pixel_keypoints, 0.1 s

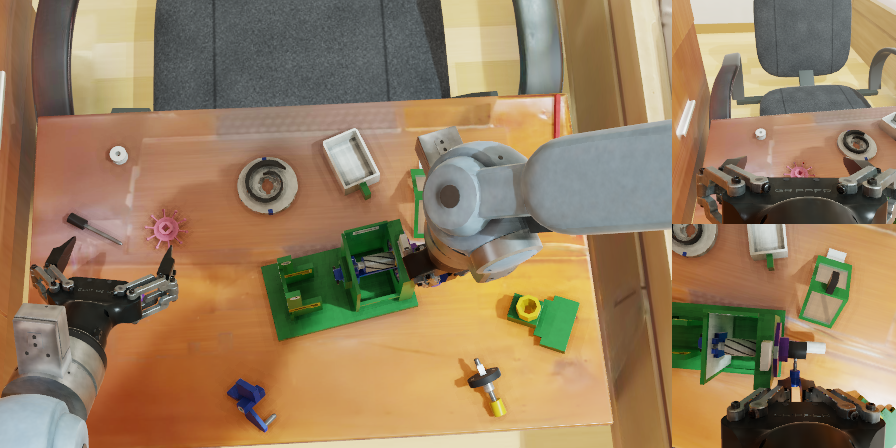R 112 62 1064, -3 29 96, 95 -29 12, 10. L -227 19 1012, 9 -57 82, 99 9 -5, 104. Camera 1099, 0 -31 -95

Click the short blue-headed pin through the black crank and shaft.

R613536501589582501606574500
